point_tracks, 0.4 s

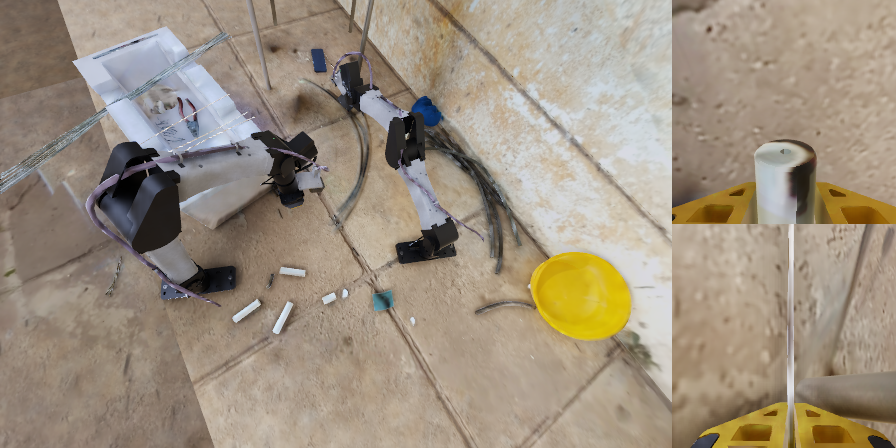R 66 -539 902, 3 -54 84, 76 -53 -37, 1. L -133 -82 687, 1 31 95, 33 90 -29, 22. Camera 702, 9 -30 -95
0: (352.6, 96.6, 0.801)
1: (349.7, 97.2, 0.906)
2: (353.7, 93.4, 0.898)
10: (285.7, 179.3, 0.573)
11: (296.2, 204.0, 0.681)
12: (292.6, 192.7, 0.693)

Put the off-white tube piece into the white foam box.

0: (357.7, 95.0, 0.797)
1: (350.6, 96.4, 0.902)
2: (353.9, 92.2, 0.895)
10: (281.6, 165.8, 0.497)
11: (296.2, 188.8, 0.612)
12: (292.6, 183.5, 0.616)
